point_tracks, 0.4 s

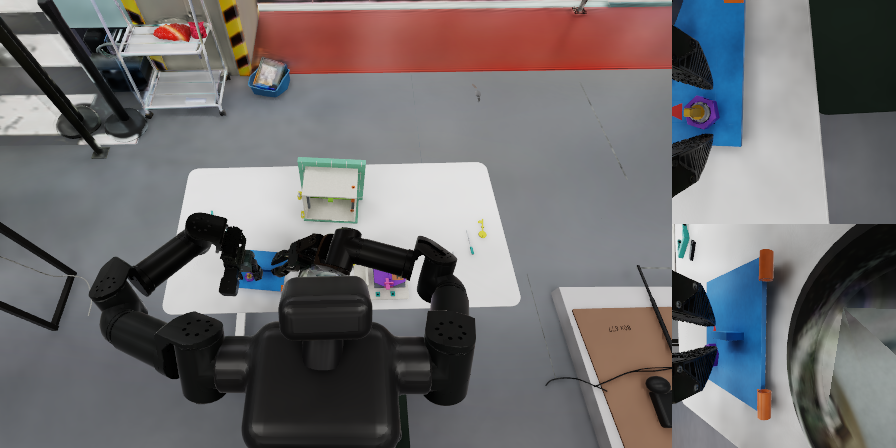R -211 144 1301, -70 33 63, -4 87 -49, 20. L -293 180 1303, 0 50 87, -100 -6 3, 43. Camera 1256, -1 -49 -87
0: (295.9, 257.2, 1.225)
1: (273.7, 261.6, 1.311)
2: (272.4, 272.6, 1.291)
10: (241.3, 263.1, 1.199)
11: (239.5, 277.1, 1.304)
12: (258.1, 278.3, 1.302)

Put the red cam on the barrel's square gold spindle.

0: (313.7, 256.7, 1.200)
1: (289.9, 260.9, 1.286)
2: (288.7, 272.3, 1.266)
10: (240.0, 256.1, 1.165)
11: (239.8, 271.3, 1.269)
12: (255.9, 272.0, 1.268)
